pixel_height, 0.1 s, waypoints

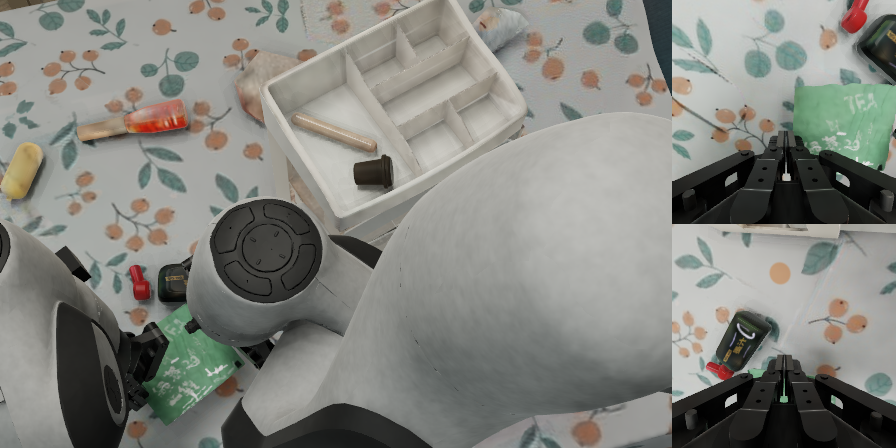R -111 803 254, -20 96 17, 60 26 -76, 2. L -198 804 178, 11 99 -3, 77 -6 63, 1. Camera 876, 0 91 41, 100 0 0

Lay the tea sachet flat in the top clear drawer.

R239324111500499501499 L152391110501500500499
